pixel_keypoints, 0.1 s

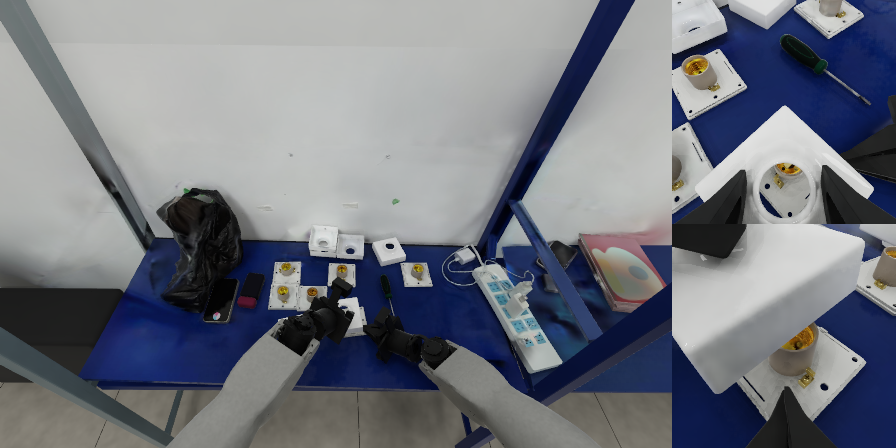R 78 286 903, -75 -10 66, 57 -60 56, 0. L 19 222 846, 46 -1 89, 80 44 -41, 46. Base. Camera 870, 1 -69 -73

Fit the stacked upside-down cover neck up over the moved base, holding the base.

R570686497529668498533659499 L486648513513632522506625500
